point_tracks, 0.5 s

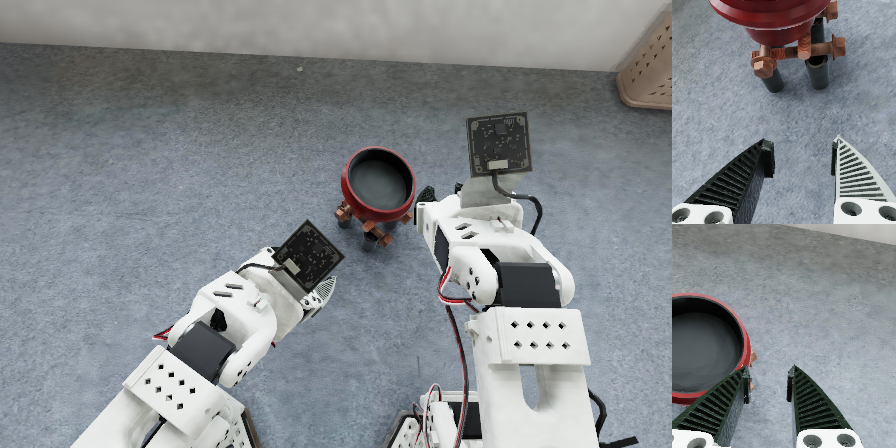R 115 -27 367, 1 -40 92, 100 -7 -4, 13. L -21 48 394, 36 -26 89, 71 70 -9, 29. Camera 451, 2 -40 -91
0: (509.7, 256.2, 0.257)
1: (440.5, 196.3, 0.368)
2: (476.2, 193.7, 0.366)
10: (247.1, 332.8, 0.287)
11: (332.2, 289.4, 0.392)
12: (297.5, 254.8, 0.396)

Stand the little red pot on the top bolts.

0: (545.9, 287.3, 0.242)
1: (464.0, 214.5, 0.354)
2: (521.3, 216.4, 0.350)
10: (247.2, 332.9, 0.287)
11: (332.5, 289.8, 0.392)
12: (297.3, 254.7, 0.396)
